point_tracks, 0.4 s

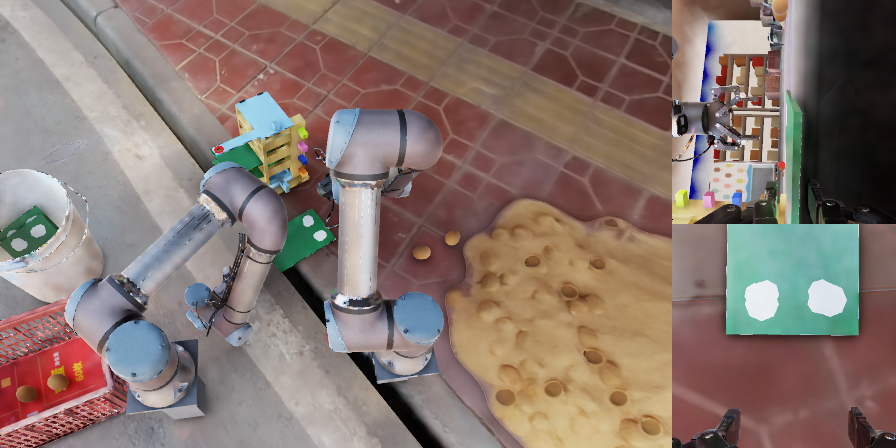R 16 -68 1615, -2 49 87, -57 -72 40, 86. L -221 107 1586, 69 -63 37, -1 50 87, 28. Camera 1546, 6 -52 -85
0: (341.7, 184.2, 1.511)
1: (349.9, 215.1, 1.594)
2: (331.9, 193.3, 1.636)
10: (243.0, 279.9, 1.542)
11: (271.0, 259.1, 1.607)
12: (269.4, 252.8, 1.565)

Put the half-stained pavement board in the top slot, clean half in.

0: (342.4, 183.6, 1.510)
1: (350.4, 214.6, 1.593)
2: (332.4, 192.9, 1.635)
10: (246.6, 276.7, 1.548)
11: (274.4, 255.8, 1.612)
12: (272.9, 249.9, 1.572)
